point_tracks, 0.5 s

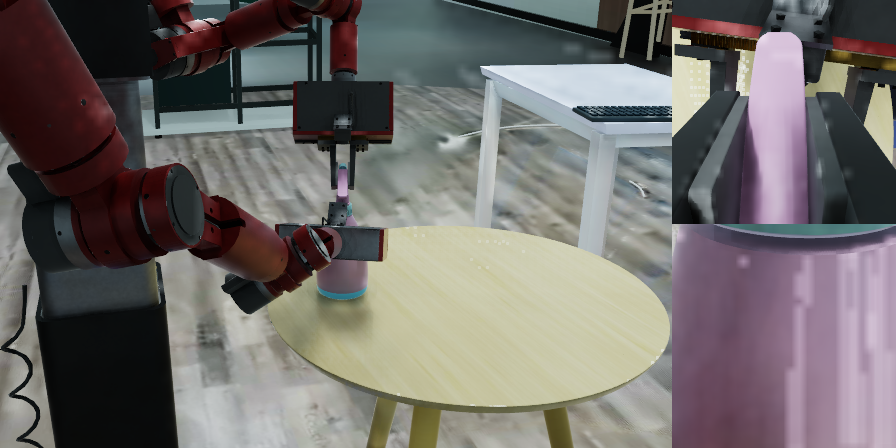R 10 22 1227, 14 -2 99, 99 5 -14, 67. L 10 -66 1193, -1 99 -16, -100 -1 2, 15. Camera 549, 0 -93 -36
0: (331.1, 242.0, 1.108)
1: (314.5, 237.0, 1.233)
2: (370.7, 240.0, 1.221)
10: (343.3, 101.9, 1.212)
11: (331.1, 179.5, 1.193)
12: (354.4, 179.6, 1.193)

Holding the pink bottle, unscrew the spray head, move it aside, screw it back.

0: (330.8, 242.0, 1.108)
1: (327.3, 237.9, 1.230)
2: (357.0, 239.3, 1.224)
10: (351.6, 101.6, 1.210)
11: (334.2, 178.4, 1.196)
12: (352.6, 179.6, 1.190)
